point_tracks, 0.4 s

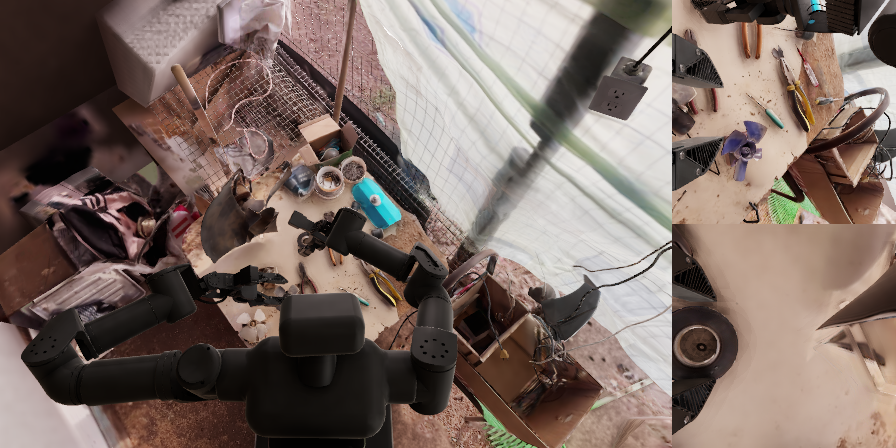R -108 60 1432, -41 17 89, 38 -86 34, 69. L -154 199 1183, 75 17 63, 12 91 -39, 47. Camera 1354, 1 -40 -91
0: (318.5, 235.8, 1.324)
1: (301.0, 251.6, 1.416)
2: (310.9, 230.0, 1.447)
10: (248.5, 287.9, 1.107)
11: (285.3, 301.8, 1.170)
12: (283.6, 279.8, 1.197)

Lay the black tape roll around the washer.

0: (318.4, 235.7, 1.332)
1: (301.7, 250.0, 1.426)
2: (310.3, 231.4, 1.453)
10: (248.5, 287.9, 1.107)
11: (285.3, 301.6, 1.170)
12: (283.6, 280.0, 1.196)
